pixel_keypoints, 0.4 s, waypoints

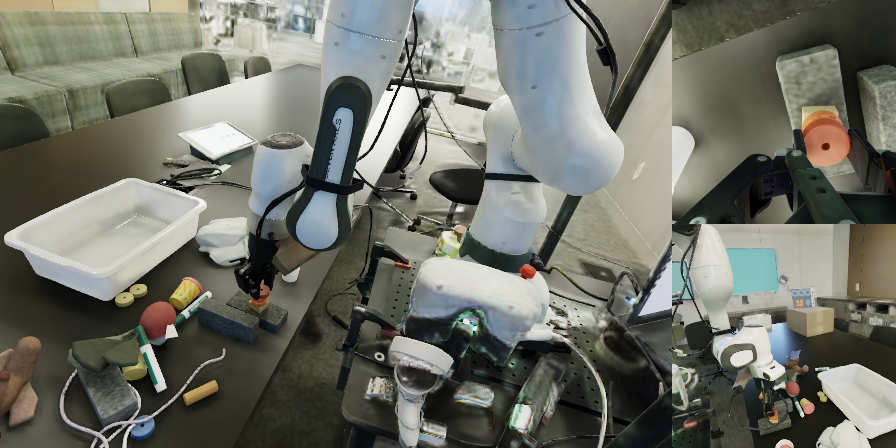R -158 138 807, -23 79 56, -60 34 -73, 34. Camera 644, 16 -84 -52

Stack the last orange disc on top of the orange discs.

R433532501428593486421599517
